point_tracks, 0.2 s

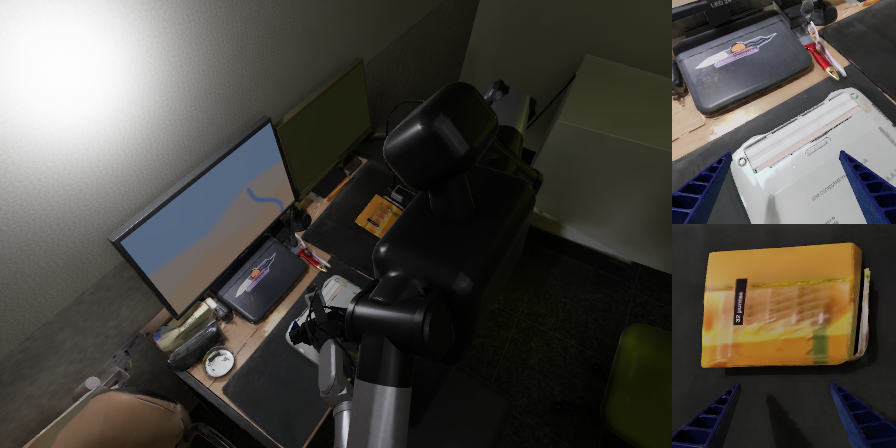R 222 -2 1410, -41 31 86, 58 -65 50, 82. L -59 247 1112, -32 -18 93, 91 -32 25, 102. Camera 1153, -1 -62 -79
0: (421.3, 211.9, 1.307)
1: (393.3, 233.2, 1.385)
2: (408.1, 214.0, 1.436)
10: (327.3, 334.1, 1.001)
11: (334.6, 306.7, 1.128)
12: (292.9, 323.8, 1.097)

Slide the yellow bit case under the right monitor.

0: (421.3, 211.8, 1.307)
1: (393.2, 233.2, 1.385)
2: (408.2, 214.0, 1.436)
10: (327.4, 334.1, 1.001)
11: (334.9, 306.6, 1.128)
12: (292.7, 323.9, 1.097)
